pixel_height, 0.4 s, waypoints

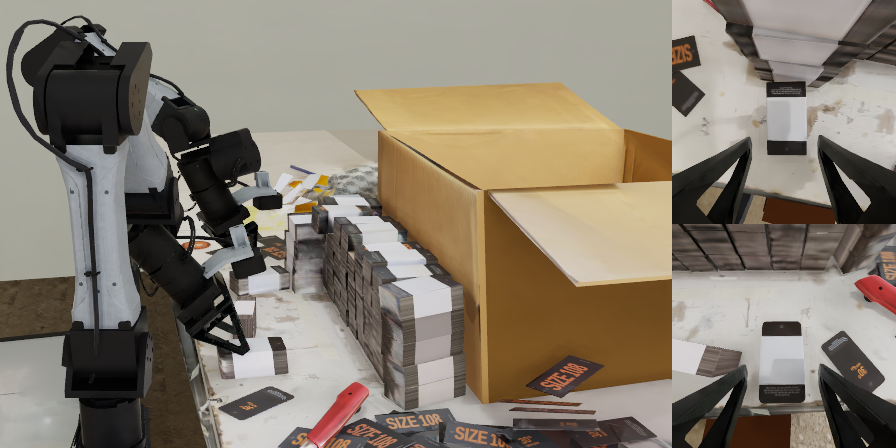R -133 454 1126, 62 77 13, 22 -1 -98, 75. L -155 445 1454, 38 91 19, 42 1 -91, 70. Camera 508, 0 26 97, 100 0 0

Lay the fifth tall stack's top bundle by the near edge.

R267263129500500500501 L246272033500500498502
